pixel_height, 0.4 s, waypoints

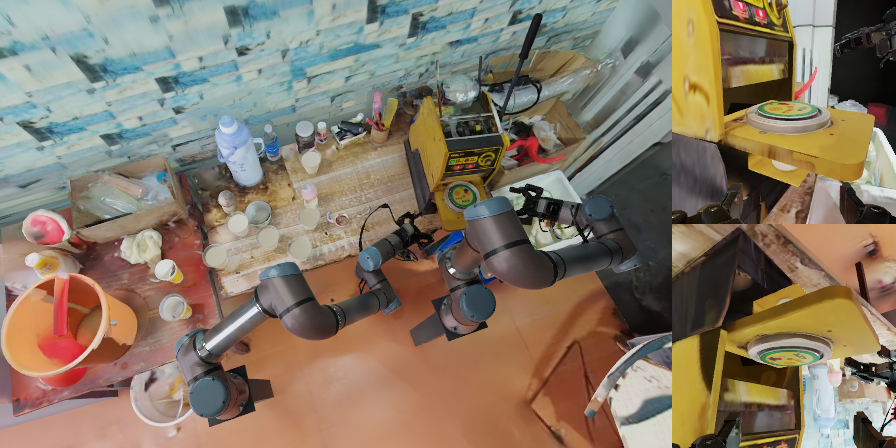R 591 1229 592, -82 39 43, -46 0 -89, 88. L 344 1350 556, 77 29 57, 59 0 -81, 80. Camera 1511, 0 93 38, 100 0 0

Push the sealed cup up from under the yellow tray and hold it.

R505200282500500500500 L441216100505500493501
